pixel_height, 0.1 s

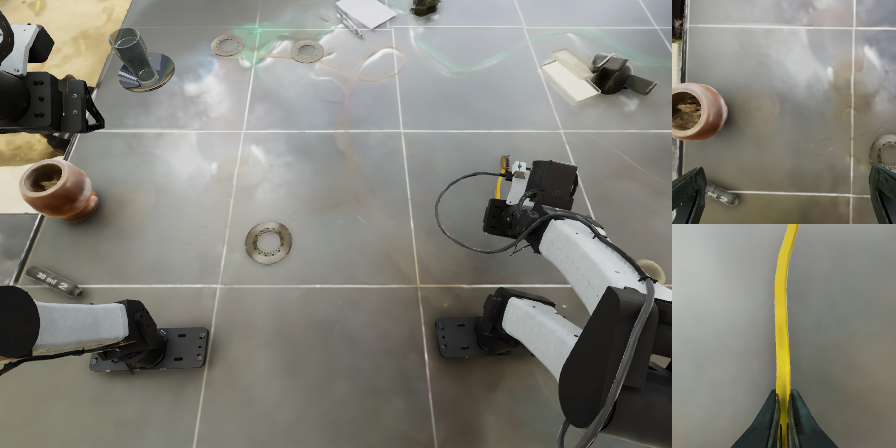R 339 662 357, 10 84 54, 98 1 -20, 7. L -390 392 365, -3 89 45, 100 2 4, 98. Camera 708, 0 89 46, 100 0 0

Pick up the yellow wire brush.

R492194088512503510493
